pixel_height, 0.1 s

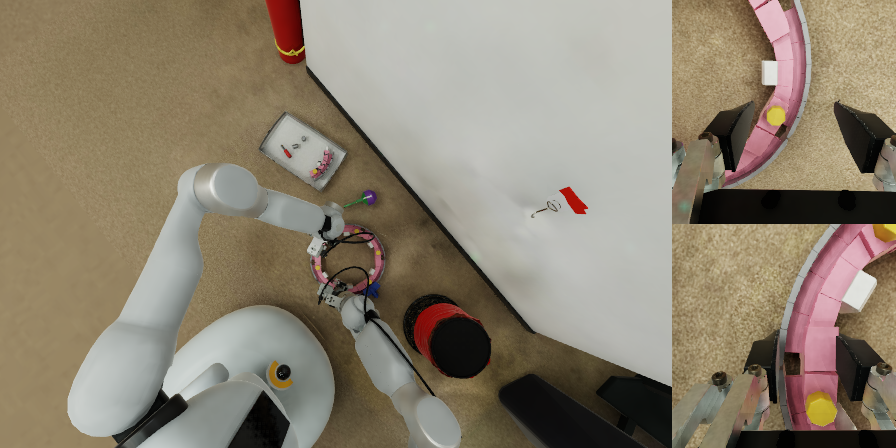R -24 1239 -157, -31 94 14, 41 0 91, 39. L -52 1188 16, -9 99 -14, -89 -1 46, 65. Camera 1267, 0 100 6, 100 0 0

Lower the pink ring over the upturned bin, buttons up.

R330286041504500497481 L319230084501500500501
